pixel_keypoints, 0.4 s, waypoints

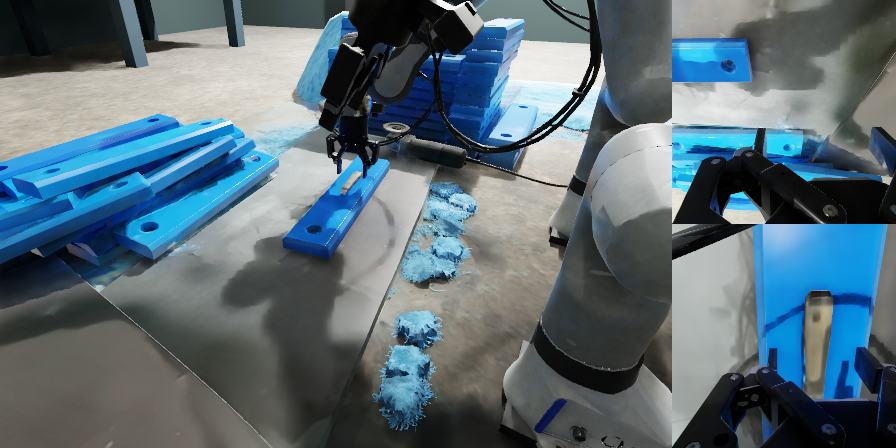R 43 -138 1039, 0 84 54, 93 20 -31, 69. L 4 -143 510, -37 67 64, -39 51 -76, 87. Camera 501, 0 -84 -54

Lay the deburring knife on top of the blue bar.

R531305452511371463548381446 L542207500486361497517325503
